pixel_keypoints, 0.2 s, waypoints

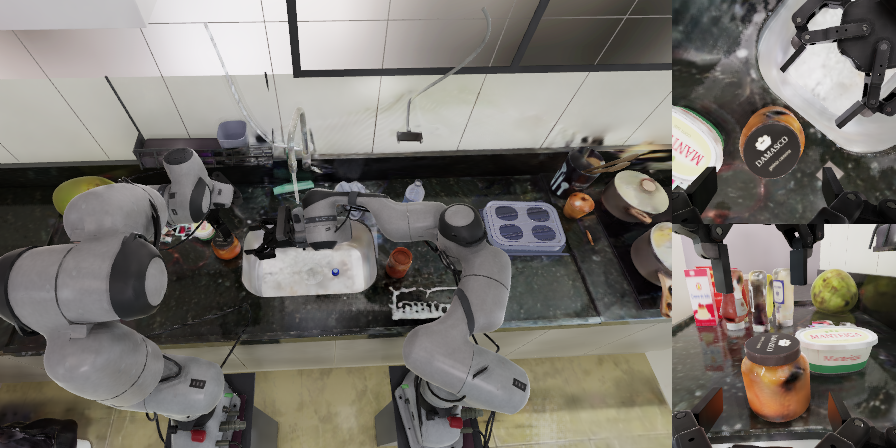R -297 55 1253, -98 10 17, 1 -82 57, 88. L -368 20 1180, 1 52 85, 69 62 -38, 88. Camera 1158, 1 -53 -85

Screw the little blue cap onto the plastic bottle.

R456522478421552492428513499 L371483471398532469378496479
